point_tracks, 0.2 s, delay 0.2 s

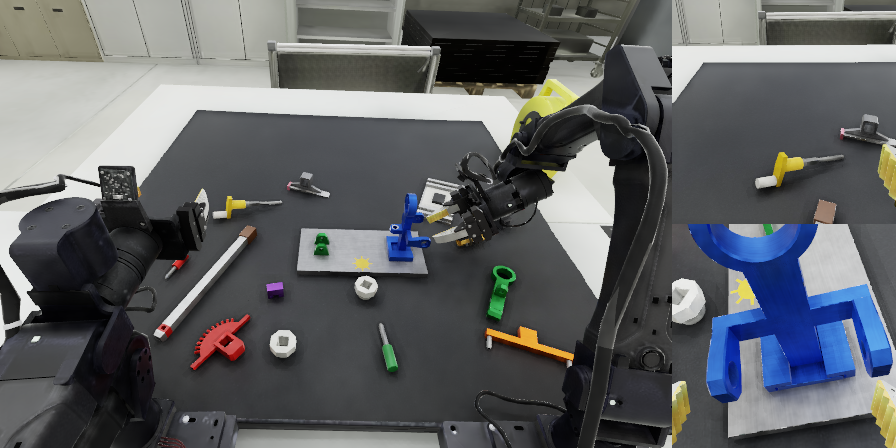R 190 6 671, -86 42 29, 8 -45 89, 75. L -237 -38 502, 3 -62 78, 100 4 0, 88. Camera 522, 4 -76 -65
0: (500.3, 199.1, 0.635)
1: (441.5, 239.4, 0.628)
2: (433.0, 216.3, 0.713)
10: (126.3, 255.3, 0.408)
11: (206.2, 198.3, 0.502)
12: (129.7, 195.1, 0.502)

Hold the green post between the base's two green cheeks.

0: (509.1, 191.8, 0.612)
1: (448.0, 233.4, 0.621)
2: (447.0, 223.5, 0.689)
10: (126.2, 255.2, 0.408)
11: (206.1, 198.2, 0.502)
12: (129.6, 195.0, 0.502)
